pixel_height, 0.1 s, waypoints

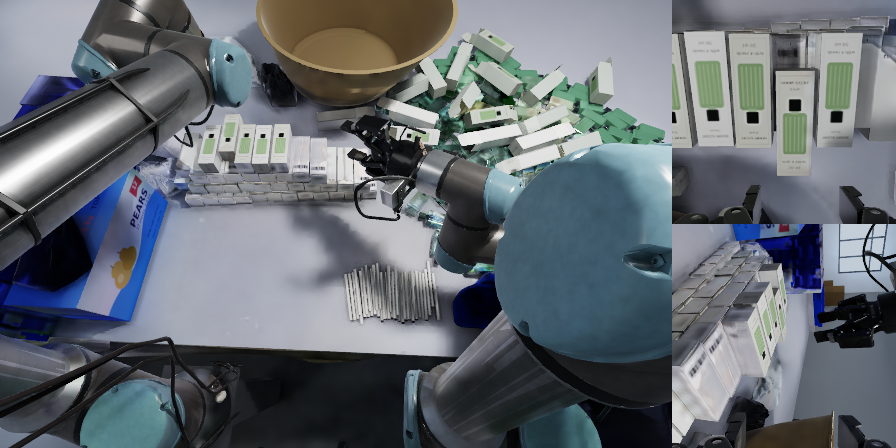R 18 511 423, -75 27 61, -20 -96 17, 67. L -266 518 550, 0 97 26, -100 0 0, 59. Camera 750, -2 91 42, 100 2 0

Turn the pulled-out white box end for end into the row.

R350140239500499500501 L223103210500501500499
